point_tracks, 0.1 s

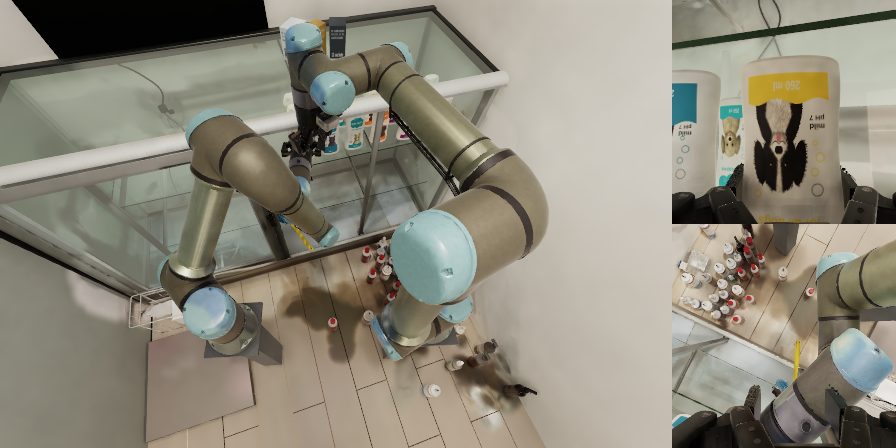R -65 -212 837, 0 52 85, -73 58 -36, 55. L -126 -321 1077, -3 -74 67, -100 2 -2, 70. Camera 1631, 1 -52 -86
0: (310.8, 117.1, 0.735)
1: (323.4, 145.4, 0.850)
2: (303.8, 158.0, 0.824)
10: (301.0, 157.4, 0.997)
11: (290.5, 139.0, 1.076)
12: (314.6, 138.6, 1.078)

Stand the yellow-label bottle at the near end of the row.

0: (310.9, 117.1, 0.735)
1: (323.4, 145.4, 0.850)
2: (303.8, 158.0, 0.823)
10: (301.1, 157.7, 0.998)
11: (295.2, 139.2, 1.078)
12: (309.9, 139.0, 1.079)
